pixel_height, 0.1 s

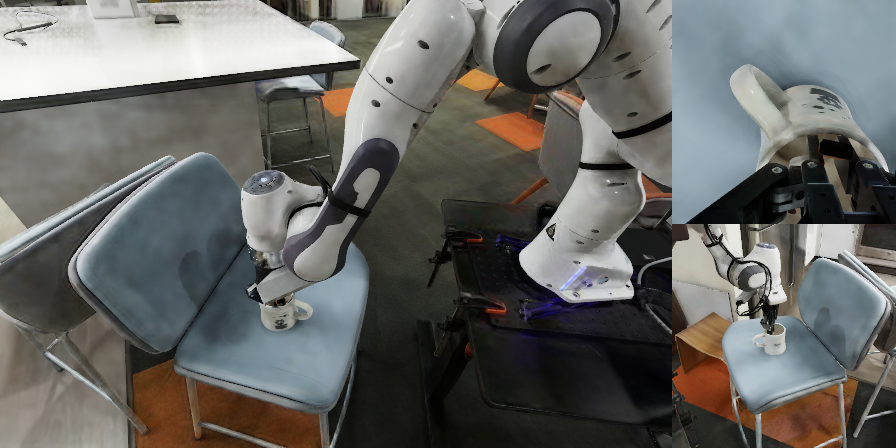R -110 659 442, -1 100 0, -86 -1 -51, 17. Camera 750, 3 68 74, 100 -4 0

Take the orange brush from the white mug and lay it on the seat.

R279287152500500499484
